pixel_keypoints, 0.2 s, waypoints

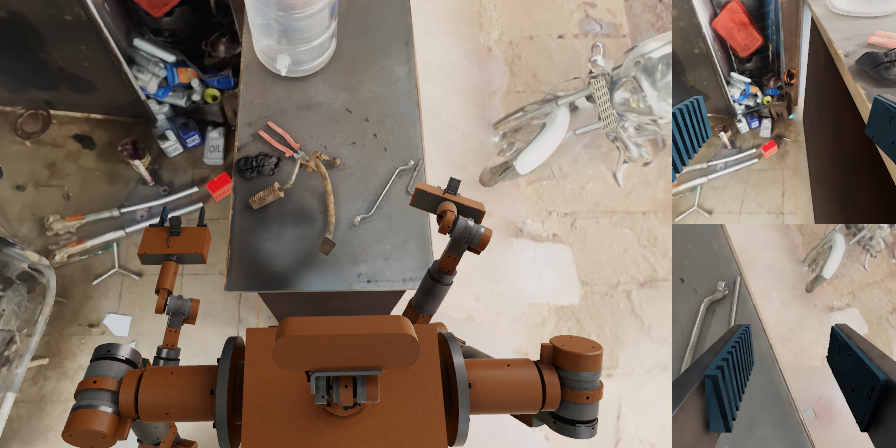R 277 -73 1165, 23 -25 94, 93 34 -14, 41. L -407 -31 1251, -4 -73 68, 100 -1 5, 88. Camera 1246, 1 -35 -94

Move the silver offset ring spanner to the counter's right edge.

R597462514589442512609453513 L340535501369484501329484501
